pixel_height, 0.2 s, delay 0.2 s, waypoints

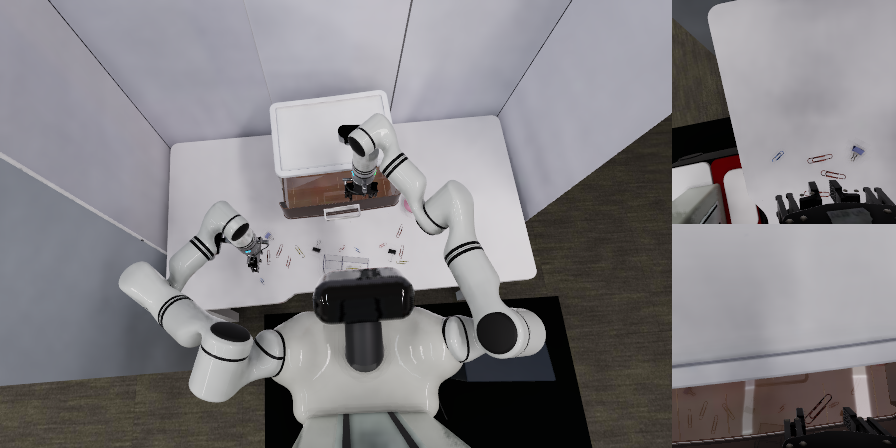R 54 1076 431, 0 100 1, 100 0 4, 48. L -244 1186 285, 0 100 0, 7 0 100, 19. Camera 1324, -1 95 31, 100 1 0

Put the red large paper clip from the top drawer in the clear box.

R360200220499500500499 L259256138500500500502
